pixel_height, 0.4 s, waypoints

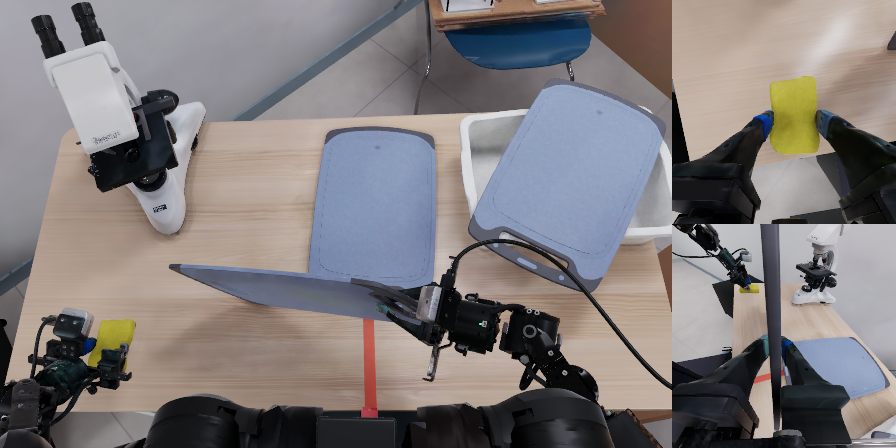R 24 750 207, -91 29 30, 27 -13 95, 8. L -435 907 185, 11 81 57, 98 -1 -17, 51. Camera 994, -5 91 40, 100 6 0

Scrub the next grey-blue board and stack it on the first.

R385301234533487489492 L108344088501499500459
